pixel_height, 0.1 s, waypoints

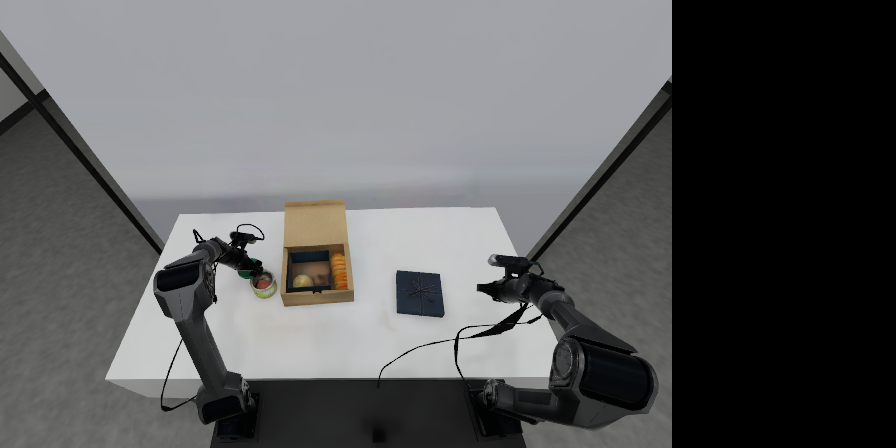R 437 794 404, 8 90 42, -98 0 18, 7. L -324 884 562, 16 92 35, -91 0 41, 83. Camera 966, -2 76 64, 100 3 0

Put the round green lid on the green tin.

R496292171500499500499 L255269089502518499496
